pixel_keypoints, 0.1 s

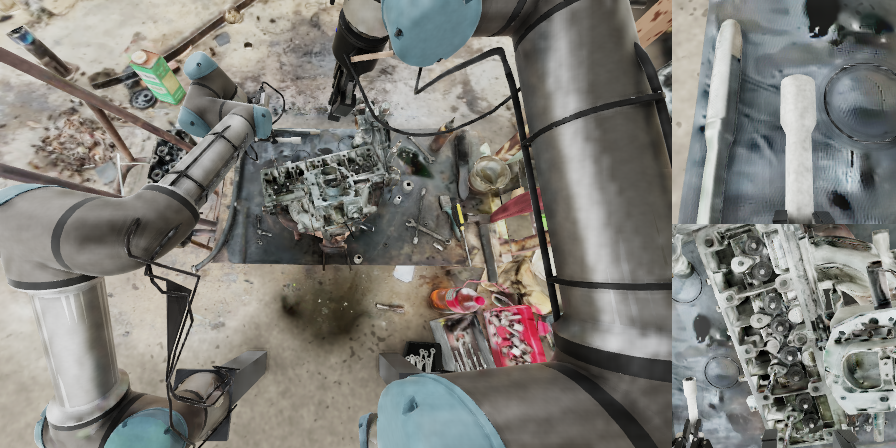R -3 -232 501, -27 29 92, -2 95 -31, 32. L -221 -304 888, 39 29 87, -1 95 -31, 16. Camera 792, 2 -31 -95

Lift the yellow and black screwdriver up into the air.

R523249514503312513501347510 L415340500438376503439369498
